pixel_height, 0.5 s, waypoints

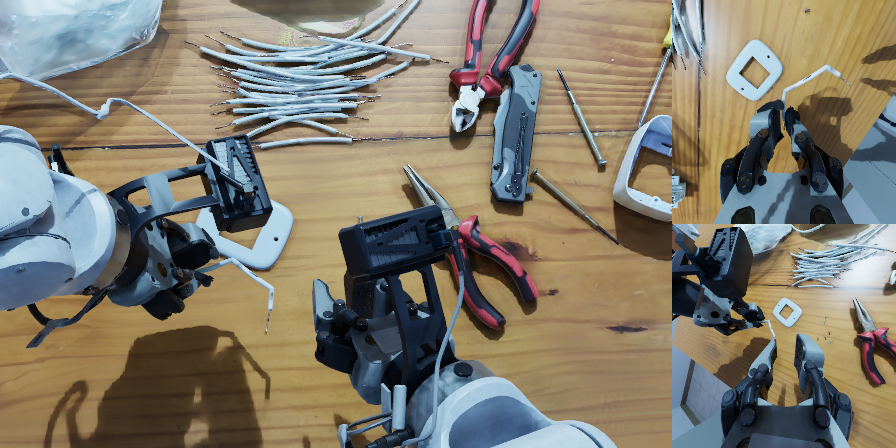R -1 771 95, -50 61 61, 87 40 30, 24. L -121 837 116, 38 93 -1, 35 -15 -93, 2. Camera 902, 0 98 19, 100 0 0

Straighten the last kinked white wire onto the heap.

R333285130501498500501 L206262069494467496498
